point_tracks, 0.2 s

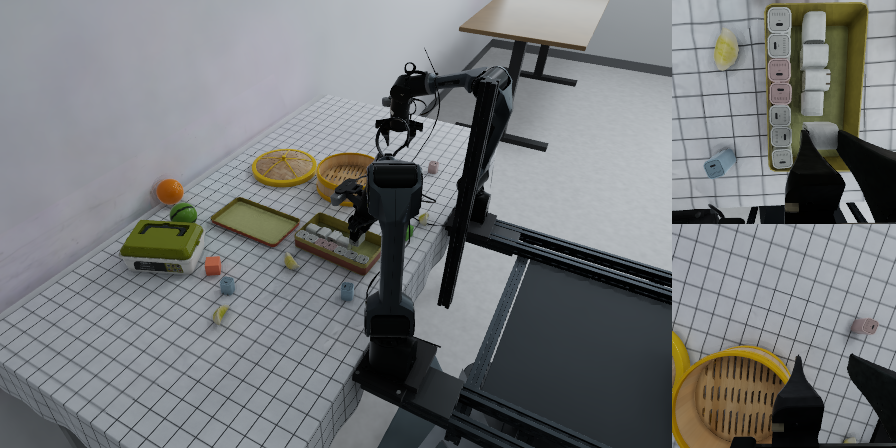R 199 -263 1568, 6 57 82, 98 10 -14, 54. L 57 22 1281, -26 67 69, 54 -49 68, 34. Camera 875, 1 -79 -61
0: (399.9, 113.2, 1.470)
1: (386.8, 140.7, 1.574)
2: (410.0, 142.4, 1.563)
10: (372.6, 199.7, 1.198)
11: (363.2, 227.2, 1.299)
12: (352.7, 237.6, 1.262)

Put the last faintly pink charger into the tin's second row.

0: (418.2, 112.8, 1.493)
1: (406.2, 139.2, 1.600)
2: (428.6, 143.6, 1.578)
10: (373.7, 196.7, 1.194)
11: (362.6, 224.3, 1.293)
12: (354.4, 232.8, 1.265)
